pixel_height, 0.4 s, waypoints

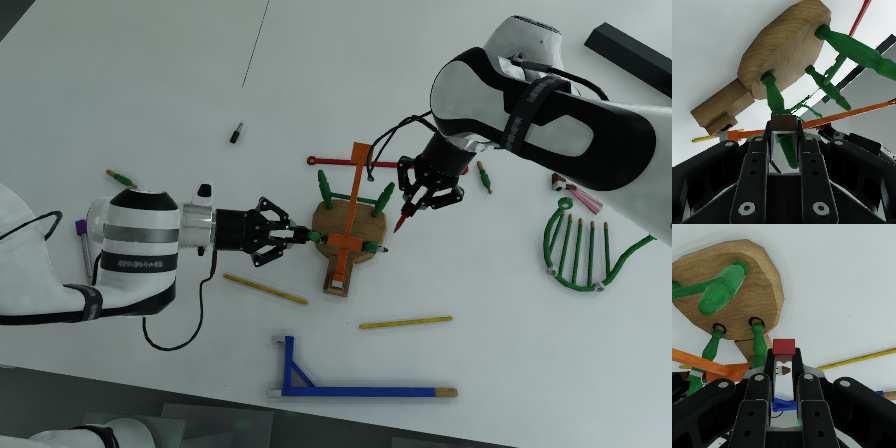R 149 610 343, -33 91 -26, 86 16 -49, 15. L -65 652 305, 91 39 12, 16 -62 77, 22. Camera 756, 1 89 45, 100 -1 0

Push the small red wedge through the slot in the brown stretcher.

R388206158514468477485 L300235104500500500478
